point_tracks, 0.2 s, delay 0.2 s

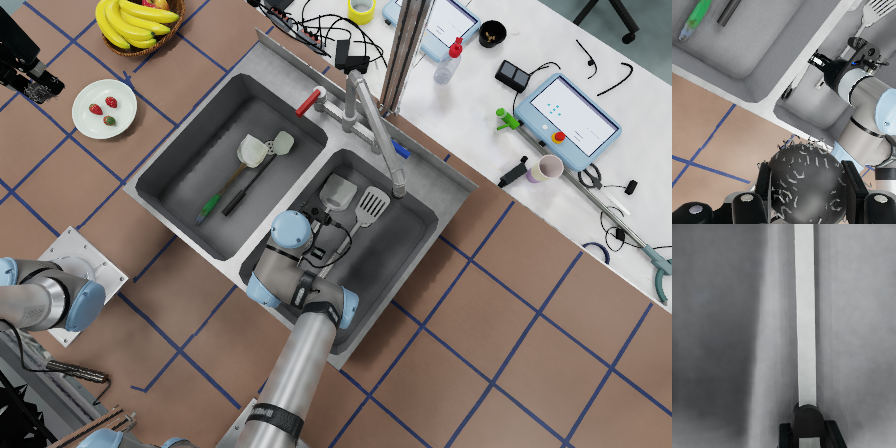R -90 67 959, 0 18 98, 86 49 -9, 21. L -414 -192 468, 43 46 78, 90 -14 -41, 40. Camera 976, -1 -18 -98
0: (300.6, 241.6, 0.841)
1: (299.2, 243.4, 0.961)
2: (311.1, 250.4, 0.957)
10: (-73.5, 6.8, 0.374)
11: (56.1, 82.3, 0.455)
12: (33.3, 95.4, 0.480)

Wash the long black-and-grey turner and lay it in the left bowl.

0: (300.9, 241.2, 0.832)
1: (302.4, 244.8, 0.951)
2: (308.4, 248.3, 0.949)
10: (-73.6, 6.9, 0.374)
11: (48.3, 86.9, 0.464)
12: (40.6, 91.3, 0.472)
